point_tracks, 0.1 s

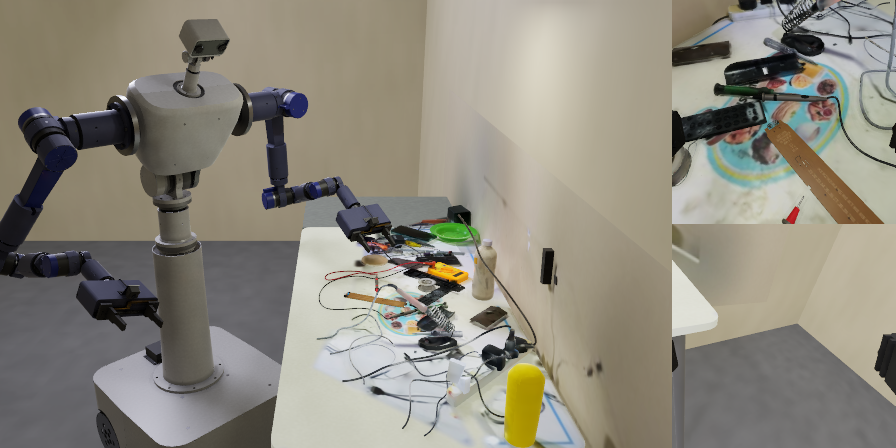R -417 211 1299, 67 42 -60, -65 -6 -76, 82. L 133 64 1841, 45 69 -57, -87 18 -47, 82. Base. Camera 849, 0 -94 -34
0: (115.0, 295.3, 1.371)
1: (161.2, 321.7, 1.338)
2: (118.6, 324.7, 1.260)
10: (361.2, 218.1, 1.909)
11: (365.6, 248.6, 1.817)
12: (393.7, 242.1, 1.865)
base: (0.000, 0.000, 0.000)

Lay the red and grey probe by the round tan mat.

0: (114.9, 295.3, 1.371)
1: (161.1, 321.7, 1.337)
2: (118.5, 324.7, 1.260)
10: (362.5, 228.6, 1.894)
11: (360.1, 264.5, 1.819)
12: (390.8, 258.6, 1.853)
base: (0.000, 0.000, 0.001)
